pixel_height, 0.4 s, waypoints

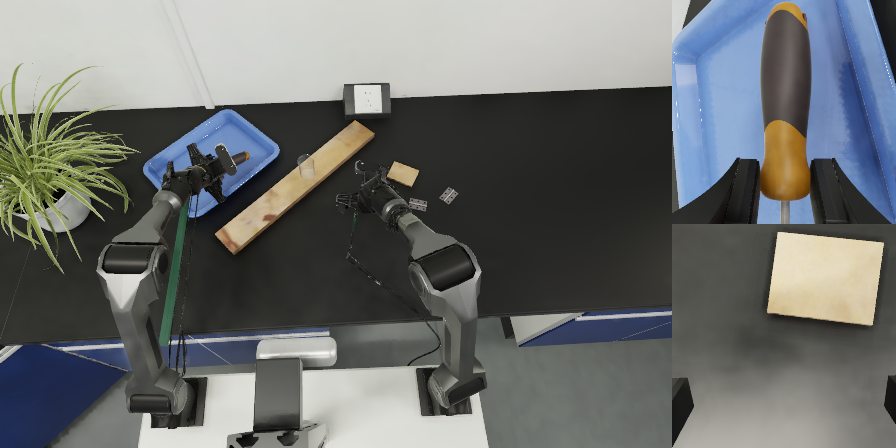R 82 902 528, 0 92 39, 99 4 -9, 92. L -329 895 642, 5 73 68, 43 60 -67, 25. Camera 968, 0 88 47, 100 0 0

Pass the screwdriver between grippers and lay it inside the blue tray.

R374198064511512497501 L212167085490493488486
